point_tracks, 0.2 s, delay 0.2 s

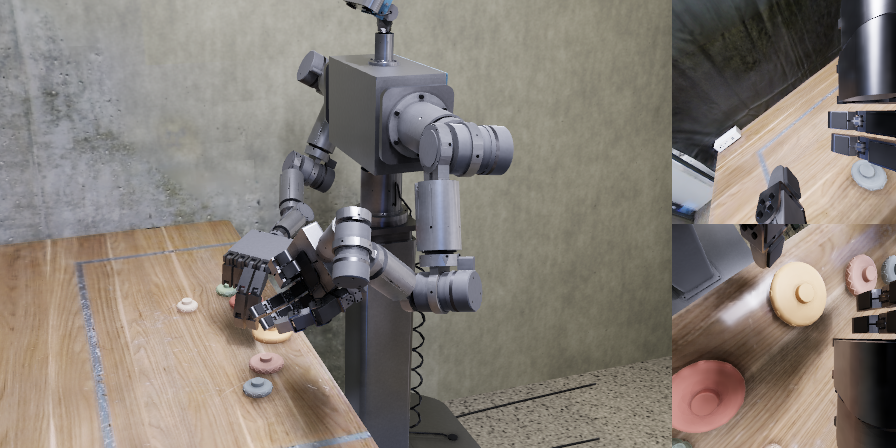R -149 193 1848, 4 95 32, 92 -16 36, 109, tips -104 -22 158, -172 -138 147, -149 -159 149, -51 -80 42, -35 -101 41. L -116 174 1486, -77 52 -37, -55 -25 80, 66, tips -107 46 148, -132 115 147, -110 135 150, -47 84 40, -29 104 39. Base. Head 0 60. Camera 878, 0 -94 -34
0: (268.8, 258.7, 1.809)
1: (245.8, 312.0, 1.825)
2: (297.9, 301.1, 1.872)
3: (-0.104, -0.022, 0.158)
4: (-0.172, -0.138, 0.147)
5: (-0.149, -0.159, 0.149)
6: (-0.051, -0.080, 0.042)
7: (-0.035, -0.101, 0.041)
10: (323.5, 281.6, 1.531)
11: (263.1, 308.8, 1.520)
12: (285.7, 324.5, 1.452)
13: (-0.107, 0.046, 0.148)
14: (-0.132, 0.115, 0.147)
15: (-0.110, 0.135, 0.150)
16: (-0.047, 0.084, 0.040)
17: (-0.029, 0.104, 0.039)
base: (0.000, 0.000, 0.000)
head: (0.000, 1.045)

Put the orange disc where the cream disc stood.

0: (268.0, 272.0, 1.818)
1: (245.4, 324.7, 1.834)
2: (296.5, 313.8, 1.880)
5: (-0.148, -0.159, 0.149)
6: (-0.052, -0.080, 0.041)
7: (-0.035, -0.101, 0.040)
10: (323.4, 281.5, 1.531)
11: (263.4, 309.0, 1.519)
12: (285.2, 324.1, 1.453)
14: (-0.133, 0.116, 0.147)
16: (-0.047, 0.084, 0.039)
